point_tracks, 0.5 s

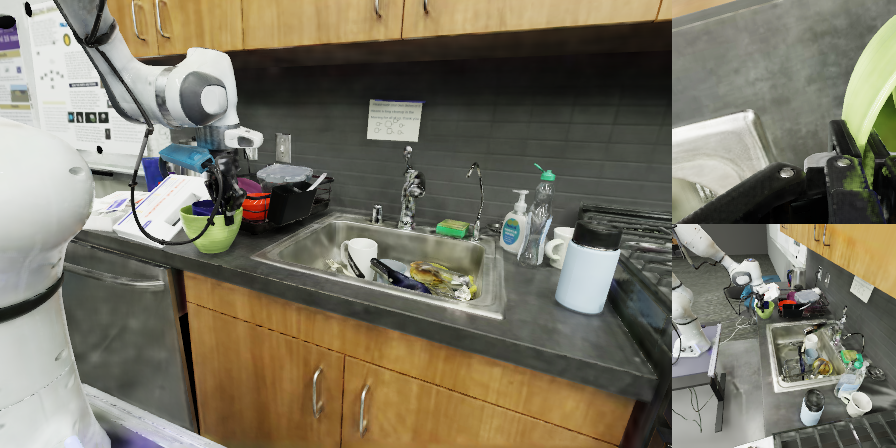R -248 -11 756, -3 91 42, -76 -29 58, 7. Camera 465, 3 -95 -30
0: (222.4, 168.2, 0.706)
1: (231.6, 220.8, 0.749)
2: (225.0, 217.6, 0.764)

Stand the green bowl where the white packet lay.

0: (222.2, 167.2, 0.706)
1: (233.3, 221.0, 0.743)
2: (222.7, 215.8, 0.767)
